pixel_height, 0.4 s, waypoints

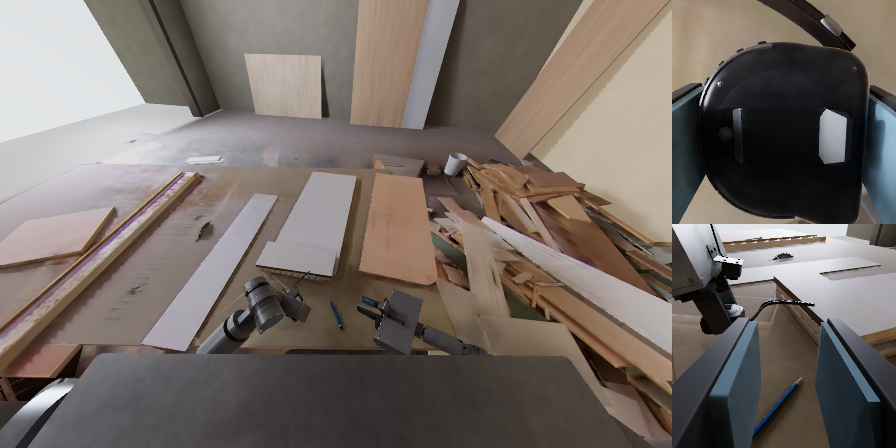R 89 572 228, -84 21 49, 51 1 86, 22. L -139 666 253, 12 97 20, 91 -2 -42, 54. Base. Camera 740, 1 71 71, 100 -1 0

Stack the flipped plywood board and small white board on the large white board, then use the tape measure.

R361304165500500500499 L292299089492448499459
